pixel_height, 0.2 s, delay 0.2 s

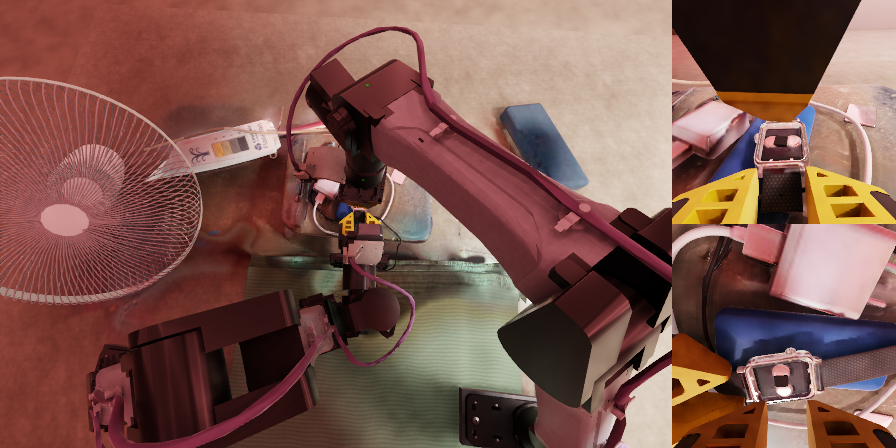R 30 487 193, -1 100 2, 19 -2 98, 16. L 29 518 151, 4 9 100, 100 1 -4, 20. Camera 544, -3 96 26, 100 3 0

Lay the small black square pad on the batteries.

R361186077505500503501 L360219026500500500495
